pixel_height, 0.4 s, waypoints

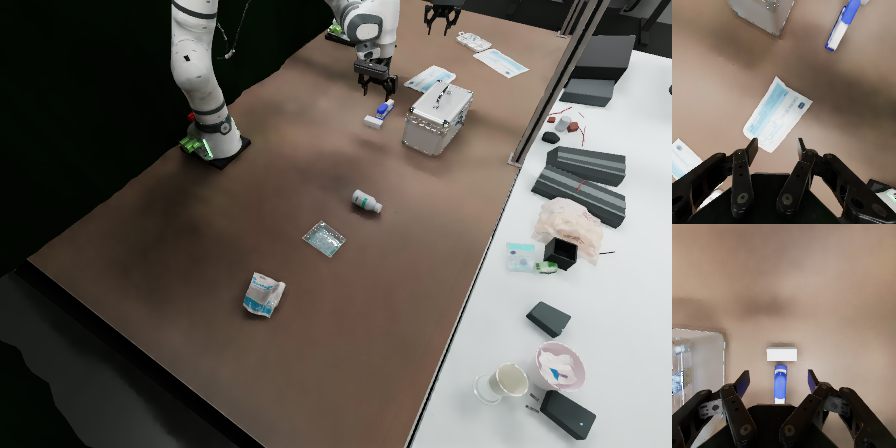R 159 741 1128, 0 100 0, -87 0 49, 87. L 431 648 1456, 0 100 0, -99 0 16, 62. Camera 868, 1 81 58, 100 -1 0

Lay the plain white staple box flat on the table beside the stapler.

R376098124500501499499 L437033220500500500501
